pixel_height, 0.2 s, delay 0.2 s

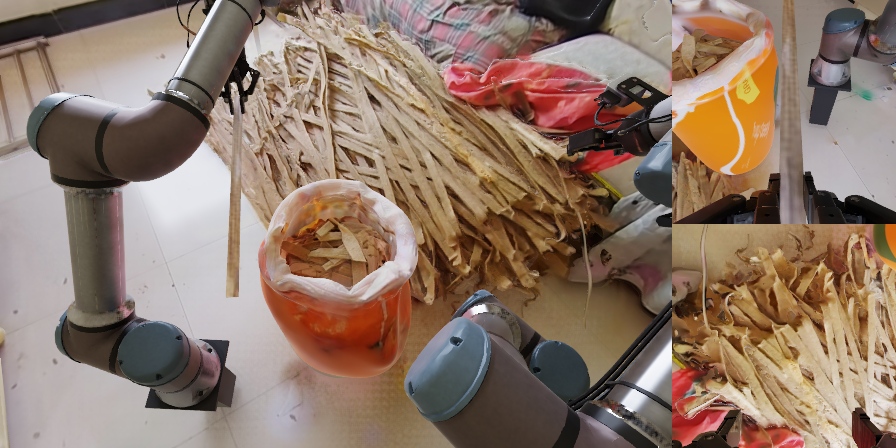R 516 521 506, 2 86 51, -100 1 1, 88. L -229 618 719, 8 78 -62, -99 0 -12, 21. Camera 1265, 2 85 53, 100 -2 0

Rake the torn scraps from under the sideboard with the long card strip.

L235109646500499500479
